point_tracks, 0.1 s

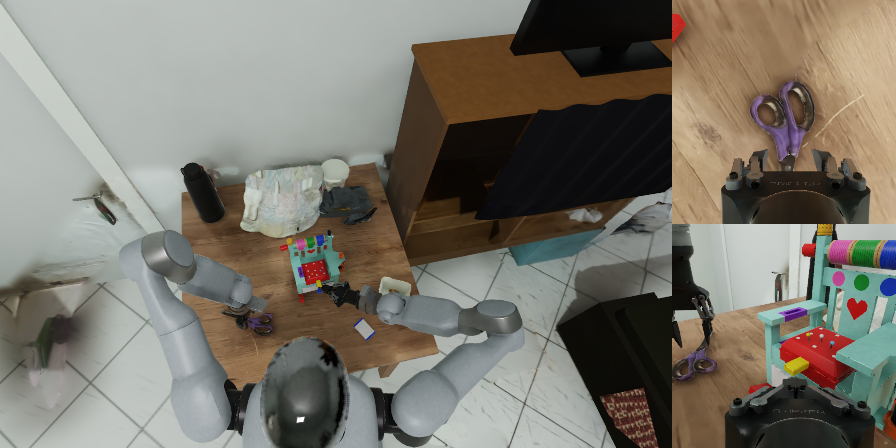R -63 229 1401, -83 -17 53, 45 -76 47, 0. L -310 347 1383, -4 51 86, -31 81 -50, 55. Camera 1403, 2 -52 -86
0: (346.5, 295.4, 1.338)
1: (317.4, 289.0, 1.396)
2: (319.9, 284.4, 1.405)
10: (244.6, 309.4, 1.280)
11: (245.7, 330.0, 1.364)
12: (254.5, 310.6, 1.401)

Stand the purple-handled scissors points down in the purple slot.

10: (244.7, 309.7, 1.287)
11: (245.8, 330.1, 1.371)
12: (254.6, 310.5, 1.409)
